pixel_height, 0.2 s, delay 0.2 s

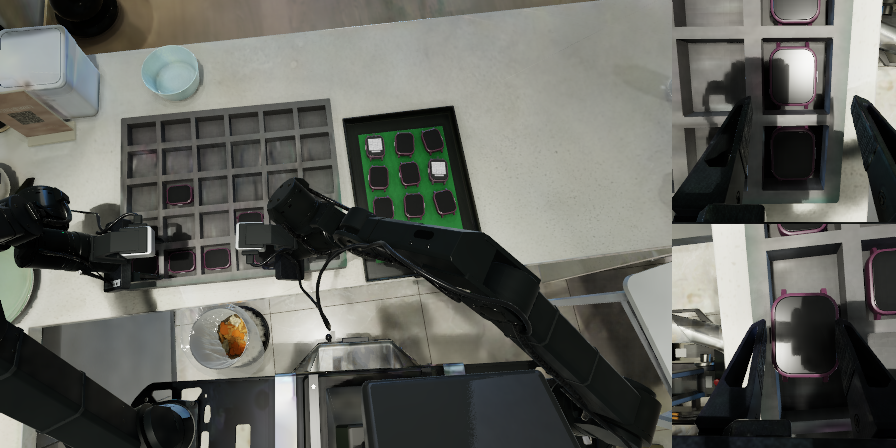R -125 728 135, -64 77 -3, -3 1 100, 41. L -317 709 118, 50 86 6, 12 0 -99, 59. Camera 799, 0 97 25, 100 0 0

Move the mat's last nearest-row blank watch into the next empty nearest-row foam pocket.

R252253071500491504489 L157260090500500500502
